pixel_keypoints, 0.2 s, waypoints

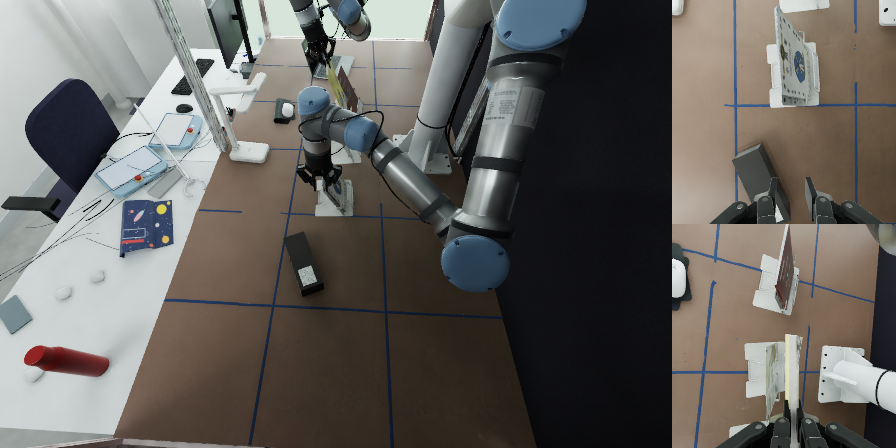R -34 -642 1151, 36 49 79, 93 -22 -29, 9. L -48 -119 919, 2 54 84, 100 4 -5, 34. Camera 1008, 0 -55 -84

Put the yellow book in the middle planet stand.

R481251511492294509495292512 L484413483493453484478453483
